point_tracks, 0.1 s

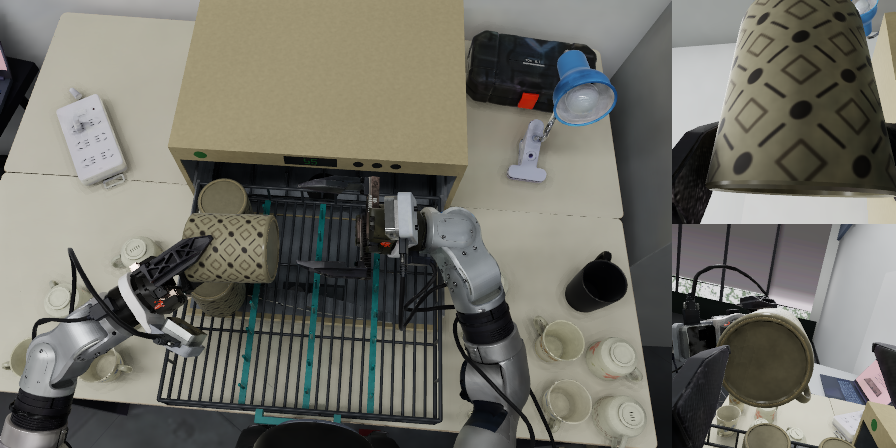R -31 0 617, -96 -6 -26, 1 -98 19, 82. L -137 28 636, 84 -54 1, 10 18 98, 78. Camera 958, 0 -40 -92
0: (408.7, 230.5, 0.647)
1: (307.4, 270.1, 0.607)
2: (309.2, 179.9, 0.626)
10: (127.7, 304.3, 0.635)
11: (228.7, 253.6, 0.684)
12: (202.1, 241.5, 0.589)

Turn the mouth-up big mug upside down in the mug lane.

0: (405.5, 230.5, 0.641)
1: (303.7, 272.6, 0.601)
2: (304.3, 181.1, 0.619)
10: (131.5, 300.1, 0.629)
11: (230.8, 244.9, 0.660)
12: (198.7, 234.1, 0.579)
